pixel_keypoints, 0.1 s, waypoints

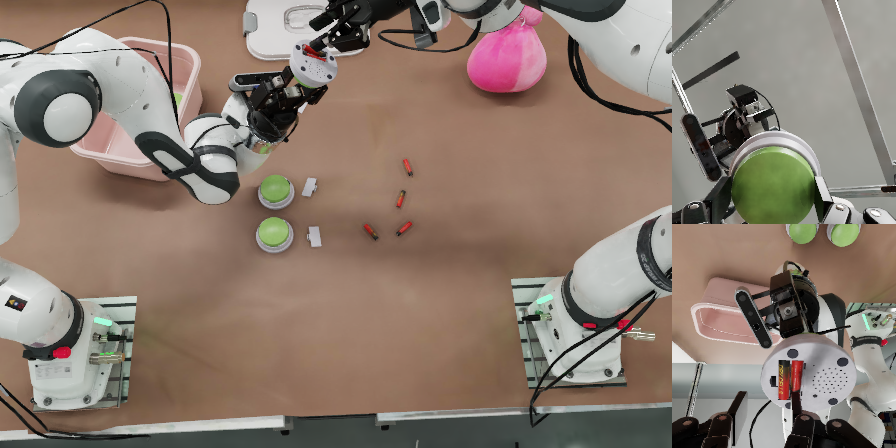R -31 -315 923, -80 29 52, 7 91 -40, 36. L -51 -262 959, 49 -37 -79, -78 22 -58, 66. Camera 1195, -1 -39 -92

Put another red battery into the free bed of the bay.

R535157504475192504476231504 L443329501460275513482273489
